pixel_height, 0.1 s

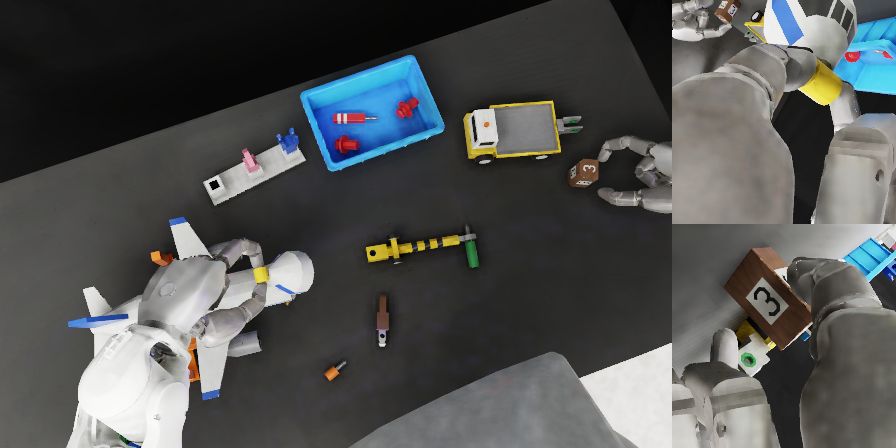R 427 970 278, -71 70 1, -12 -11 -99, 46, tips -47 -71 198, -43 -126 198, -19 -80 96, 0 -82 92, 20 -87 81. L -96 815 100, 61 77 19, -29 0 96, 15, tips -39 89 192, -39 113 195, -17 78 100, 1 80 93, 21 83 84. Camera 998, 0 98 20, 100 0 0

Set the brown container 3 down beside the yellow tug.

R609175034500500500503t500500500i500501500l500500500 L261277184500500500495t500500500i500500500m500500500
